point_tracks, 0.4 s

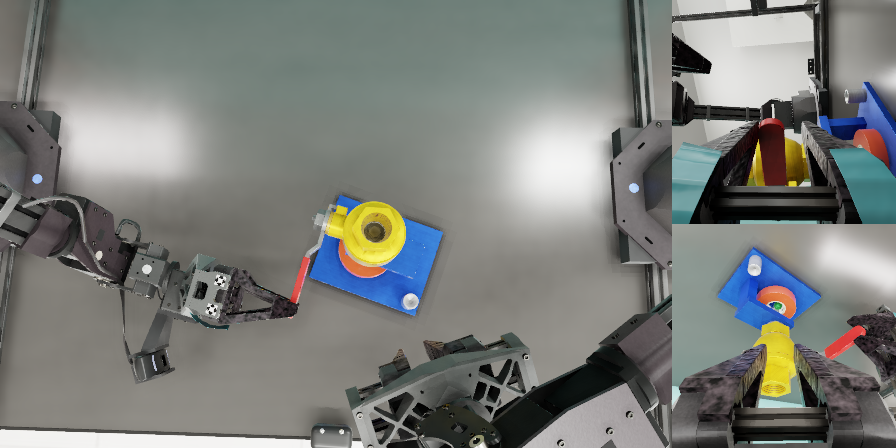R 78 127 570, -11 -13 99, -95 31 -6, 21. L -56 97 680, 96 27 -2, -1 11 99, 33. Camera 811, 1 -18 -98
0: (457.0, 413.5, 0.452)
1: (438.4, 350.8, 0.571)
2: (397.8, 364.9, 0.569)
10: (185.5, 280.9, 0.683)
11: (288.2, 308.7, 0.707)
12: (284.7, 310.4, 0.654)

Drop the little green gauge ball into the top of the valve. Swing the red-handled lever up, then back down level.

0: (457.0, 413.4, 0.452)
1: (438.2, 350.8, 0.571)
2: (398.2, 364.7, 0.569)
10: (164.4, 274.6, 0.682)
11: (268.1, 302.6, 0.705)
12: (262.5, 303.3, 0.652)
